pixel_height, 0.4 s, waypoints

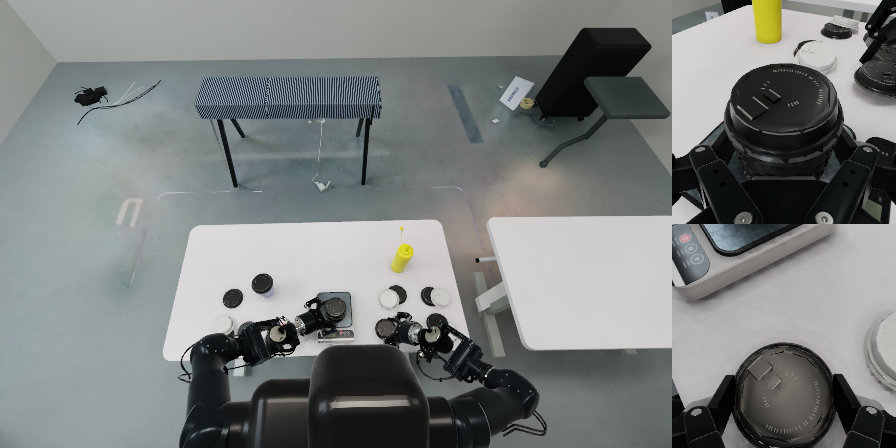R 203 1216 226, -50 82 27, 49 0 87, 74. L 6 1187 288, 78 44 46, 51 0 -86, 84. Camera 1252, 1 87 49, 100 -1 0

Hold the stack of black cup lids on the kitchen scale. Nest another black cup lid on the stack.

R387326060500500500494 L335310065500500500494
